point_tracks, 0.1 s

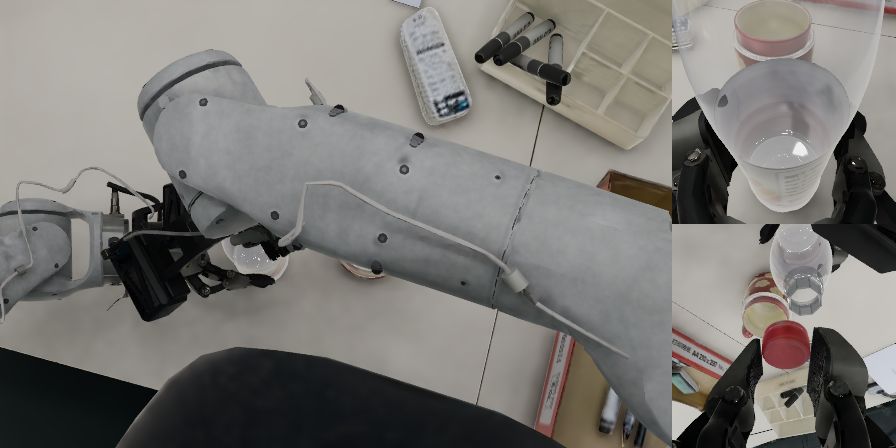R -69 -5 767, 0 20 98, -52 -84 17, 32. L -80 24 937, 98 -2 21, 6 98 -20, 68. Camera 1018, 0 -19 -98
0: (246.6, 187.3, 0.649)
1: (275.1, 242.8, 0.762)
2: (246.8, 195.4, 0.771)
10: (155.6, 248.4, 0.913)
11: (266.9, 284.4, 0.929)
12: (263.3, 207.4, 0.946)

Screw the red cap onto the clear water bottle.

0: (239.3, 180.3, 0.650)
1: (265.4, 230.6, 0.765)
2: (243.7, 195.6, 0.771)
10: (155.7, 248.4, 0.913)
11: (266.6, 277.6, 0.930)
12: (263.7, 214.1, 0.944)
